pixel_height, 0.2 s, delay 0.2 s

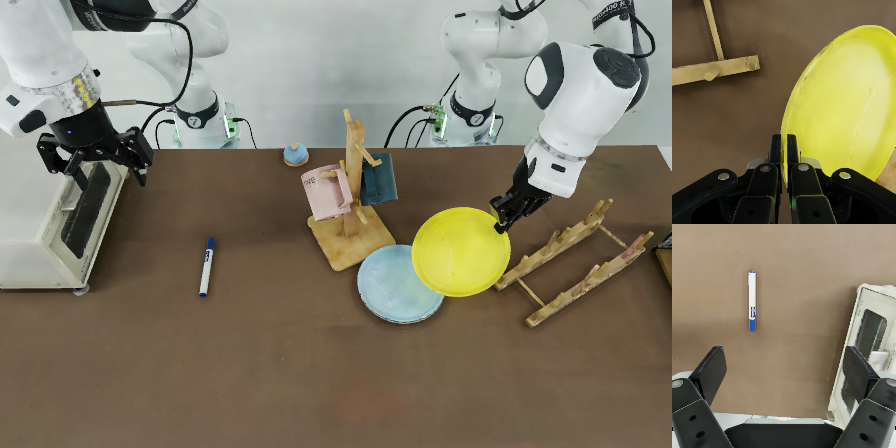R -353 577 499, 1 100 -3, -100 1 -10, 88. L 320 716 521, -17 98 -7, -90 -18 -40, 6. Camera 892, 1 81 59, 100 -1 0

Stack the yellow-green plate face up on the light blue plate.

L471239132489496520494
